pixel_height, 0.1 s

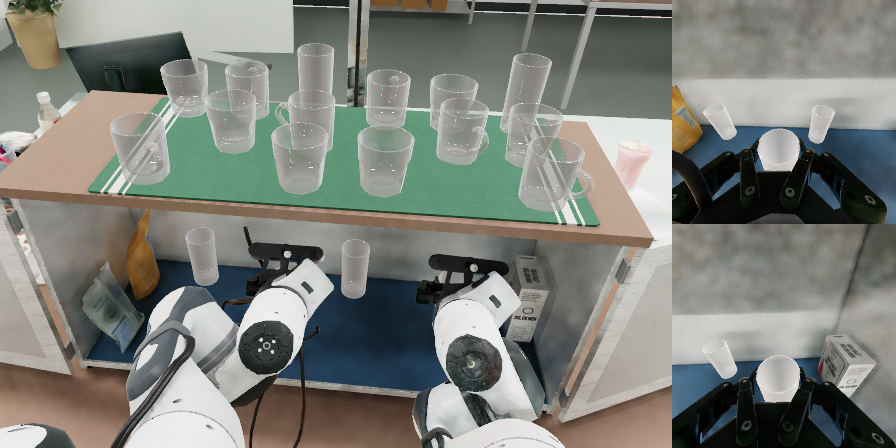R 236 702 732, 15 44 88, 99 -1 -16, 61. L -68 710 754, 4 49 87, 100 1 -5, 61. Camera 903, 1 61 79, 100 -2 0

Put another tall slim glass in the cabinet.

R453273197500500501460 L297261198505501499460
